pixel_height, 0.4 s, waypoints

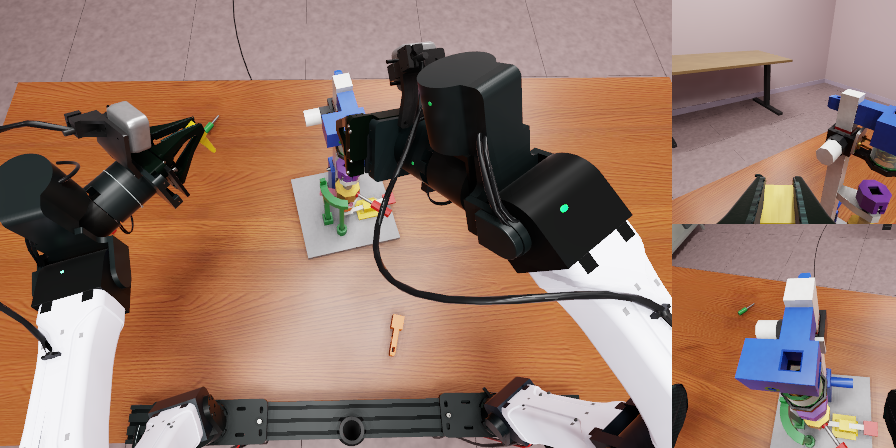R 51 399 296, -42 54 73, 91 22 36, 91. L -184 425 303, 62 2 78, 78 -4 -62, 14. Camera 795, 1 93 38, 100 -1 0

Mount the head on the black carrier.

R395076408478467547501 L237035413473444497486
